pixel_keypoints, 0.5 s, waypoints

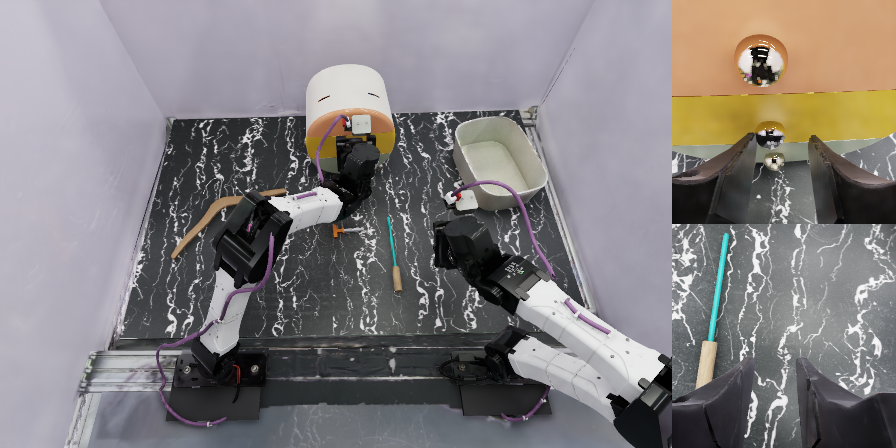R 236 44 900, -11 -39 91, 99 -15 5, 32. L 48 -189 1042, -2 -74 67, 100 -4 -2, 40. Camera 951, -3 -50 -86

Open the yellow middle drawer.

R628570500 L519435503530389504504390504
